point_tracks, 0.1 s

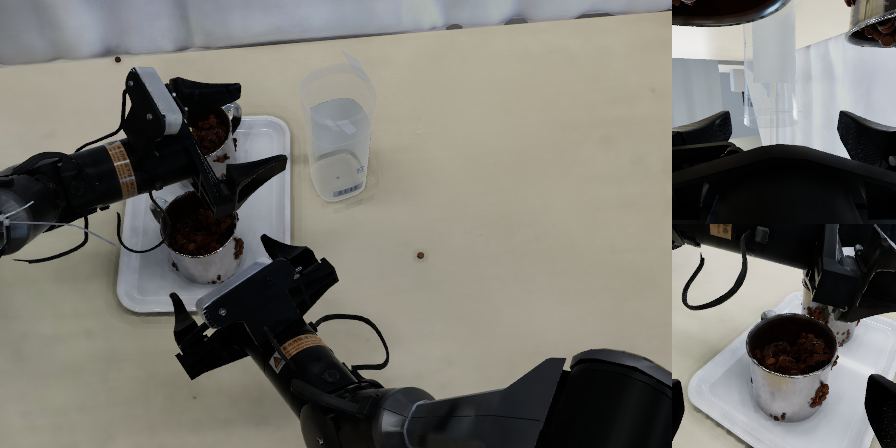R -108 51 785, -54 -49 69, 81 -52 26, 99. L -88 -100 835, 85 -33 40, -49 -76 41, 99. Camera 836, -1 -47 -88
0: (286.3, 348.5, 0.702)
1: (173.5, 309.5, 0.769)
2: (276.3, 243.7, 0.800)
10: (142.4, 163.2, 0.786)
11: (226.6, 89.0, 0.859)
12: (277.8, 170.4, 0.810)

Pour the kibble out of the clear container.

0: (288.6, 350.7, 0.702)
1: (175.9, 312.4, 0.770)
2: (278.6, 246.1, 0.801)
10: (140.4, 163.4, 0.783)
11: (223.5, 88.6, 0.858)
12: (276.6, 169.8, 0.808)
